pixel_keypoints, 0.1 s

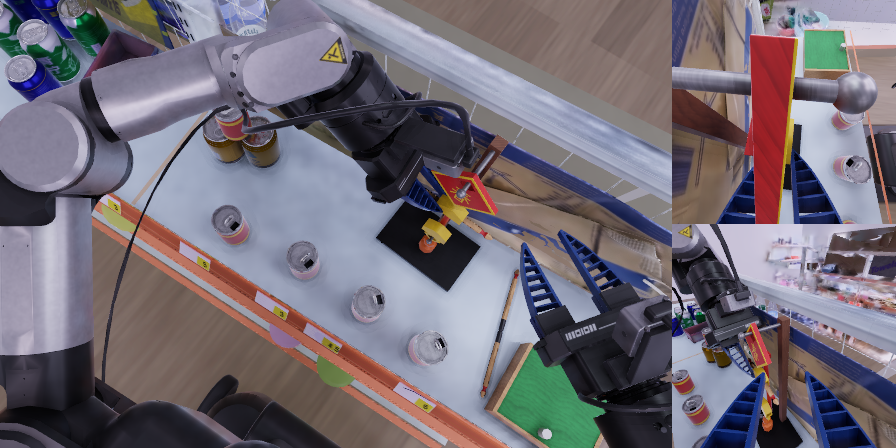R 229 28 529, -31 -83 46, 95 -31 7, 40. L 136 -33 653, 60 55 58, -52 82 -25, 16. Camera 843, 0 -29 -96

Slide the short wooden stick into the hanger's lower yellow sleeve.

R769710504675573512729539504 L553377500595477501605451498
